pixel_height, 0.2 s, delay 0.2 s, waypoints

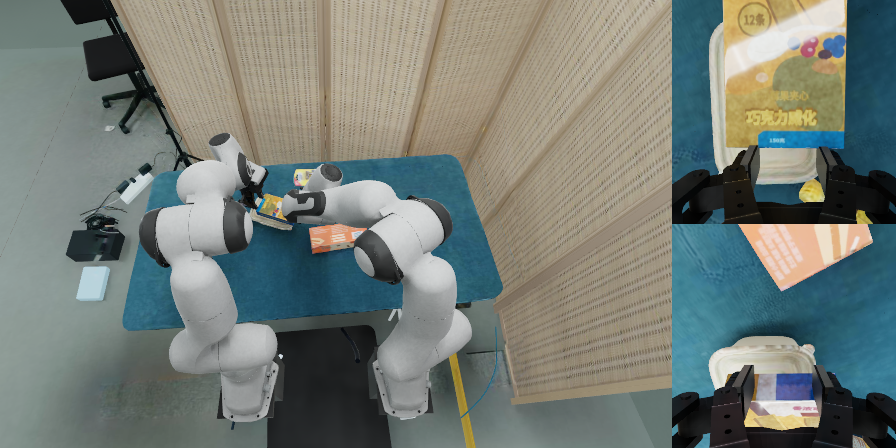R -113 1115 705, -35 93 13, -34 1 -94, 42. L -279 1112 762, 18 98 -2, -34 5 -94, 42. Camera 1255, 2 86 51, 100 -2 0

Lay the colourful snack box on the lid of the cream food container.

R291209113499501501501 L259199099495503501501
